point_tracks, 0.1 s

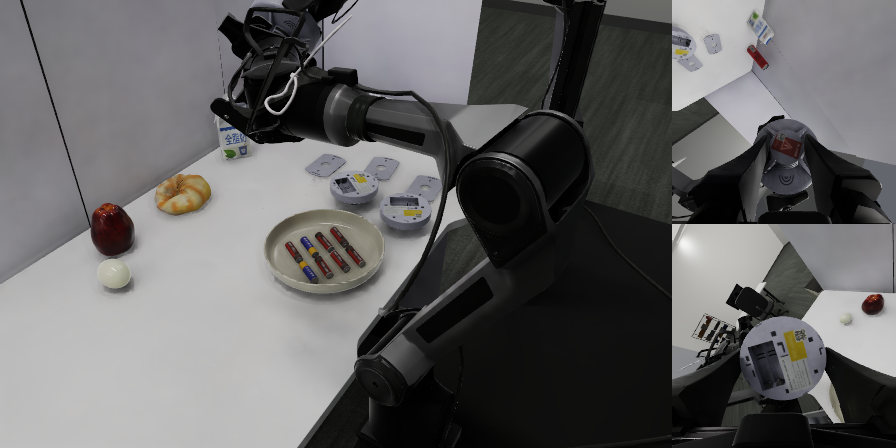R -66 -263 743, -65 70 -30, -26 17 95, 97. L -81 -231 732, -11 -52 85, -77 -49 -40, 43. Camera 651, -1 -80 -60
0: (344.8, -27.2, 0.780)
1: (294.2, 0.0, 0.688)
2: (278.7, 44.9, 0.799)
10: (275.1, 72.7, 0.630)
11: (253.5, 30.1, 0.719)
12: (293.1, 60.3, 0.744)

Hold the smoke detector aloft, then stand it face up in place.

0: (344.8, -27.2, 0.780)
1: (292.8, 4.0, 0.697)
2: (279.8, 41.9, 0.790)
10: (275.3, 72.7, 0.630)
11: (261.0, 35.8, 0.723)
12: (286.0, 55.0, 0.739)
